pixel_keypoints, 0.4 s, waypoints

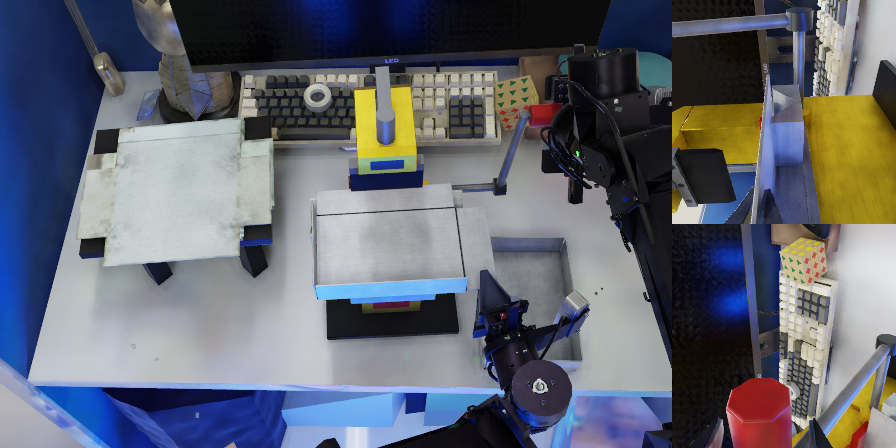R 258 -128 870, 2 -32 95, 6 95 32, 40. L 191 71 950, -21 -83 52, 6 52 85, 2. Camera 1011, -7 -52 -85

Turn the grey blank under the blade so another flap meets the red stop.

R750370499720327507720352492 L681713498650596512654567481
